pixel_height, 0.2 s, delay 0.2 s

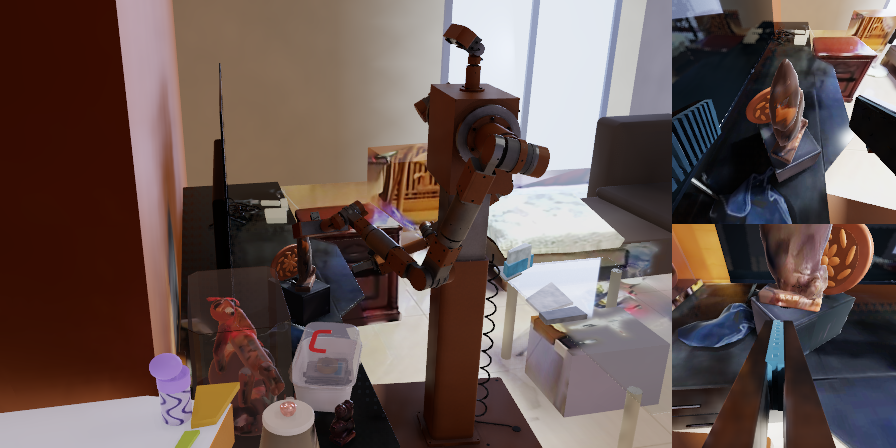R 71 933 2106, -94 31 -15, -15 1 99, 0. L -83 752 1989, -31 42 85, 94 1 34, 88. Camera 1106, 0 34 94, 100 0 0

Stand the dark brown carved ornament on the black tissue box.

R356268173 L311231355500500500500
